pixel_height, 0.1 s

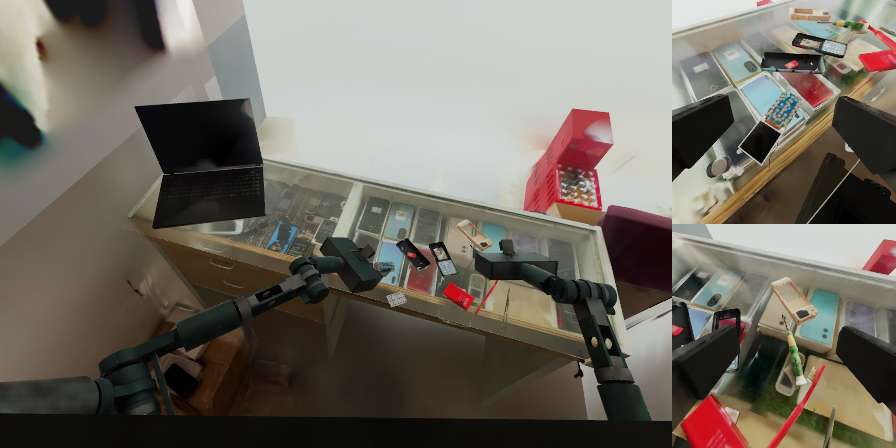R 416 740 485, 0 67 74, 100 0 0, 80. L 99 764 478, 65 62 43, 55 0 -83, 80. Base. Camera 832, -1 78 63, 100 1 0

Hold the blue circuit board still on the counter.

R479257083493500507500 L375262067 B500500500
